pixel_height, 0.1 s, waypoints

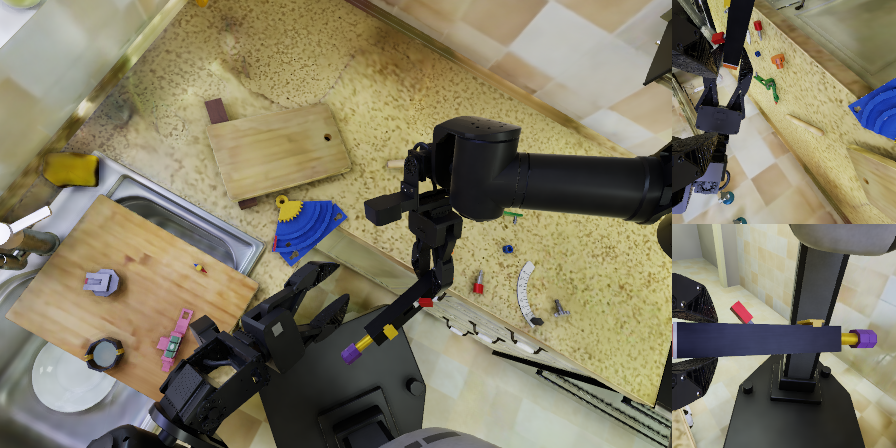R 277 643 11, 17 62 -77, -31 77 55, 32. L 86 550 15, 73 42 54, -33 -47 82, 55. Camera 799, 14 97 19, 99 -14 0

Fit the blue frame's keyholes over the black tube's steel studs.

R431282168513487490468 L341279243502494499502
